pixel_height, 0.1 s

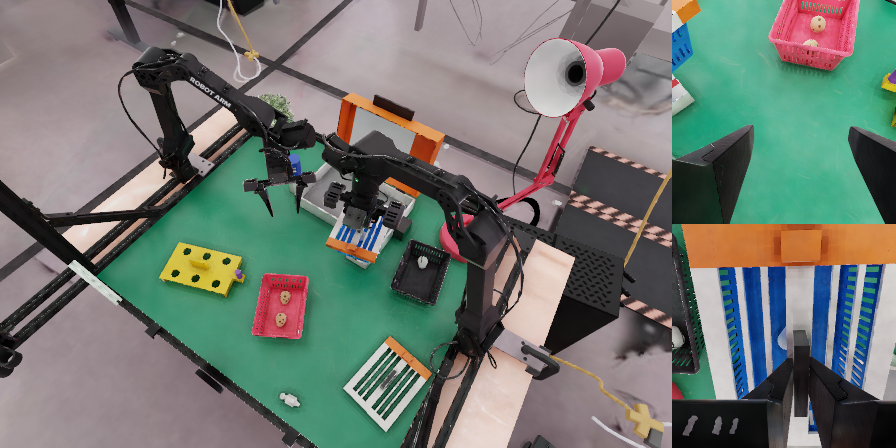R 64 766 518, 0 100 1, -92 0 39, 8. L -129 792 569, 13 68 -72, -99 0 -17, 60. Camera 914, 0 83 55, 100 0 0

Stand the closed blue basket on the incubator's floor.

R364214151500504500492 L285210122500500500501
